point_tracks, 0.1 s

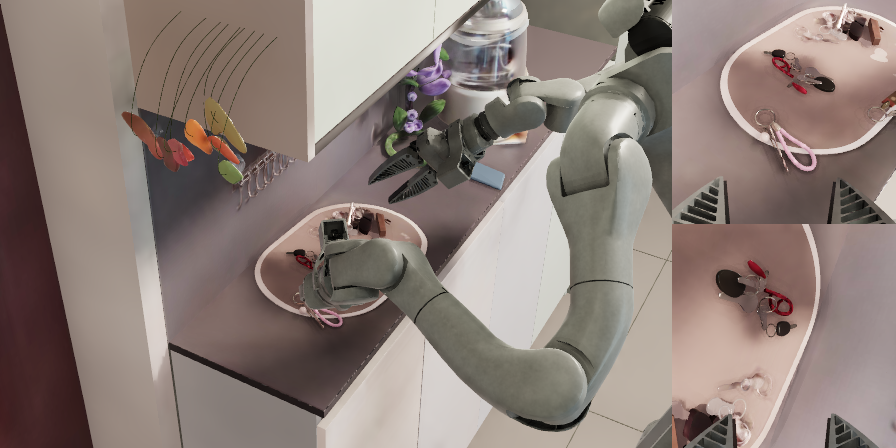R 96 -71 2037, -74 43 51, -67 -58 -47, 52. L -15 116 1748, -11 16 98, 99 -10 13, 62. Camera 1327, 0 -80 -60
0: (432.8, 159.5, 1.975)
1: (396.5, 198.8, 2.054)
2: (372.9, 176.9, 2.020)
10: (334.6, 285.6, 1.630)
11: (350.7, 290.3, 1.753)
12: (303.0, 295.3, 1.743)

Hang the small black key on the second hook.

0: (409.9, 160.8, 1.983)
1: (374.6, 197.0, 2.065)
2: (354.1, 186.9, 2.025)
10: (331.5, 282.9, 1.632)
11: (348.8, 288.9, 1.754)
12: (301.7, 292.9, 1.746)
